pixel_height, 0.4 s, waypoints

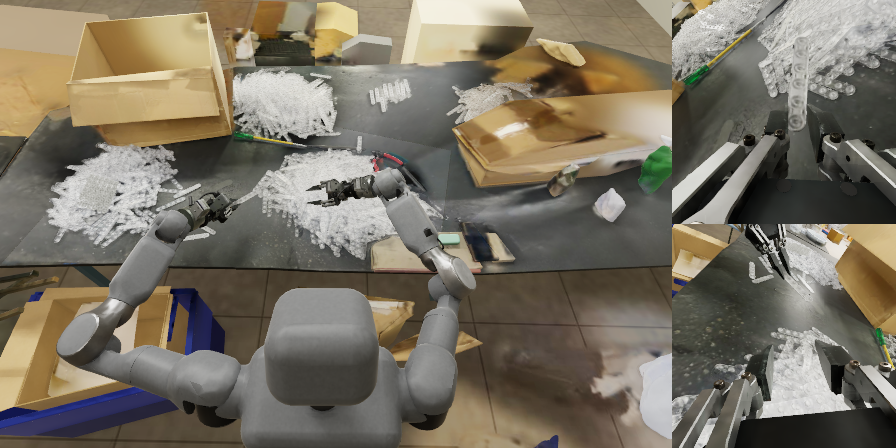R -68 983 762, -88 44 15, -10 -49 87, 42. L -330 1029 766, 44 53 72, 61 42 -67, 18. Camera 1140, 2 83 55, 100 -3 0

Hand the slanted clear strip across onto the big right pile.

R280202170523466498501 L247211145518515514487
